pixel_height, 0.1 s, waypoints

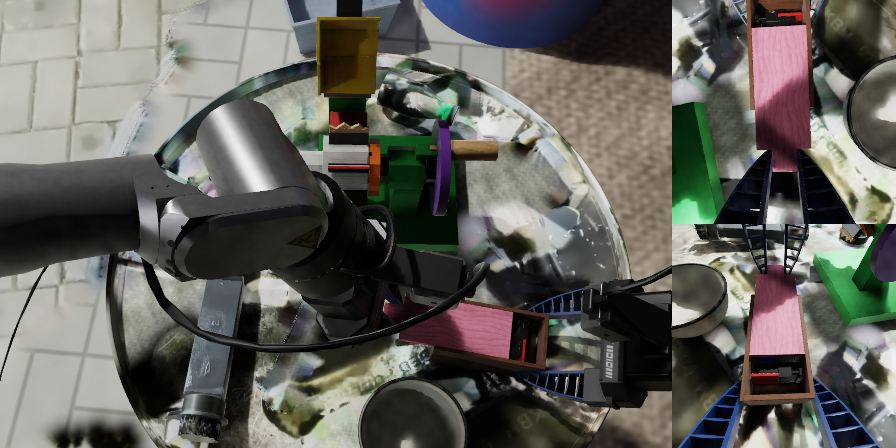R 205 767 201, -75 64 14, 19 0 98, 58. L 56 746 230, 41 91 -8, -20 0 -98, 22. Camera 797, 0 91 41, 100 0 0

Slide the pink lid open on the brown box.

R524359029500508500487 L355309050499507497478
